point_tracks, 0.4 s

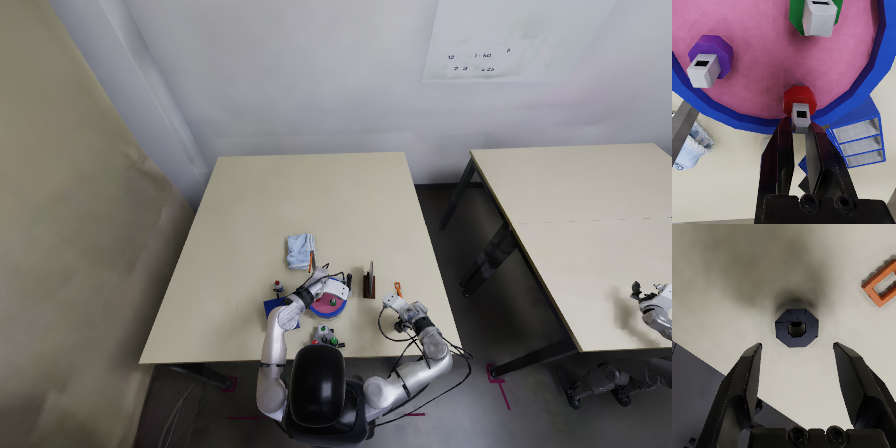R 248 380 1001, -8 56 82, 70 -56 45, 50. L -77 270 1012, -18 57 80, -29 75 -59, 11. Camera 1072, -2 -62 -79
0: (412.5, 316.9, 0.902)
1: (396.8, 332.8, 0.985)
2: (407.8, 319.1, 1.017)
10: (319.7, 283.2, 0.915)
11: (314.2, 299.3, 1.002)
12: (316.9, 291.9, 1.021)

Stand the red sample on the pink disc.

10: (319.6, 283.2, 0.917)
11: (314.4, 297.8, 1.008)
12: (316.2, 293.0, 1.020)
